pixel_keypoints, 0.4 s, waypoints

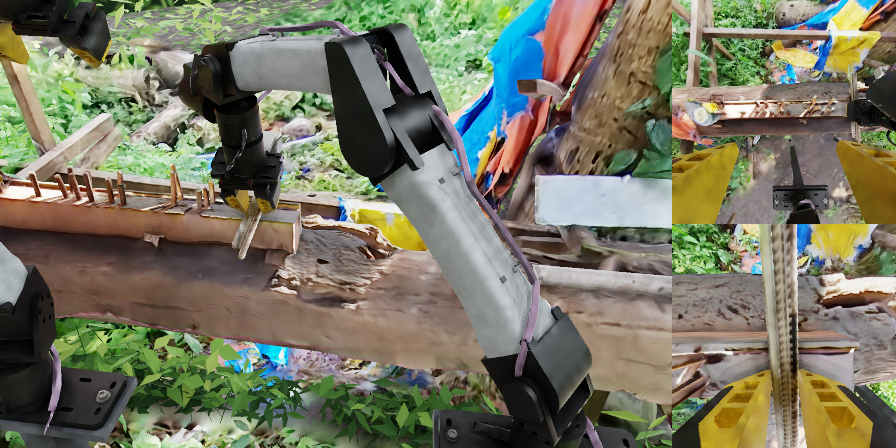R -125 -28 818, 2 68 73, 99 9 -11, 24. L -352 -212 668, 6 47 88, 99 8 -11, 94. Camera 516, 0 -82 -57

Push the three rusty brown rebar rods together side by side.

R406383495402472497436476494 L165133500
